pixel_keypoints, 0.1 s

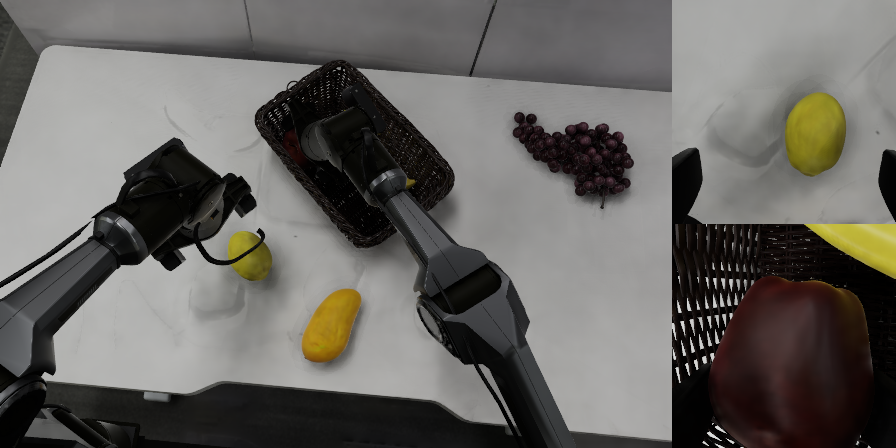R -44 -127 994, -27 -7 96, 55 80 22, 73. L -173 9 842, -5 24 97, 77 -61 19, 91. Camera 937, 0 -37 -93

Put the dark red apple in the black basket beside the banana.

R491378510462364513480405504 L357474500407472500338550499
